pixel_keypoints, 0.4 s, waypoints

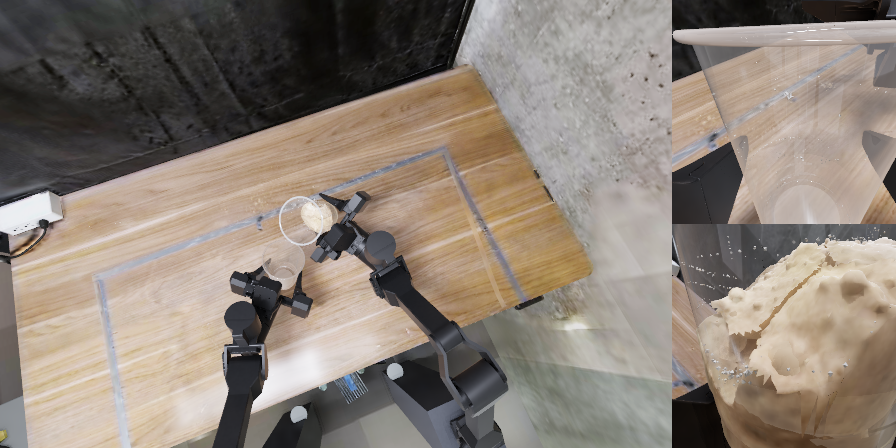R -45 -37 792, -76 -62 20, 55 -78 -30, 51. L -124 105 817, 29 -73 61, 94 33 -5, 71. Camera 932, 0 -29 -96

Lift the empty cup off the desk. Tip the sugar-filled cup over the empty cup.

R521526520474490496491458517 L427634500465575500431558500
